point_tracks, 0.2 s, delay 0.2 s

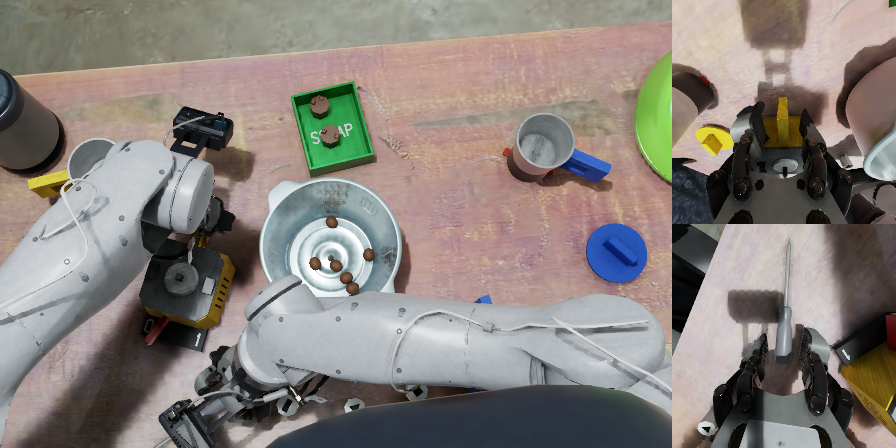R -146 228 1041, -43 48 76, -61 -78 16, 45. L -173 -7 1057, 3 12 99, 96 27 -6, 43. Camera 1082, 0 -22 -98
0: (255.6, 367.7, 0.949)
1: (238.1, 420.3, 1.036)
2: (208.9, 379.5, 1.046)
10: (184.9, 205.3, 0.938)
11: (227.6, 225.3, 1.055)
12: (182.0, 212.1, 1.059)

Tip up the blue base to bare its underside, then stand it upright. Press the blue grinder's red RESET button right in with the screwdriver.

0: (264.0, 360.3, 0.907)
1: (245.0, 415.4, 0.994)
2: (215.4, 371.3, 1.006)
10: (184.9, 205.3, 0.938)
11: (228.0, 225.3, 1.055)
12: (181.7, 211.9, 1.059)
